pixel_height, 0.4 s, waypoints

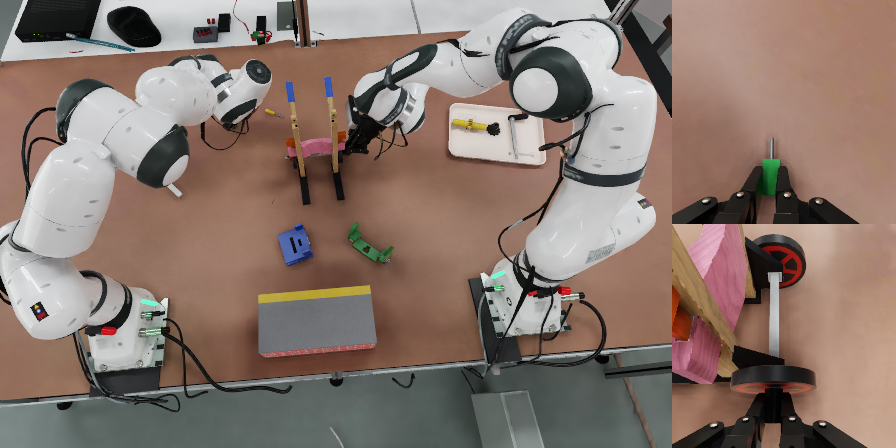R 23 1006 724, -52 85 -5, -14 -2 99, 16. L -358 1032 851, -44 86 25, 50 0 87, 15. Camera 1050, -1 91 42, 100 1 0

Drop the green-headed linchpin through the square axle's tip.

R347149044500500500484 L231119044500500500485
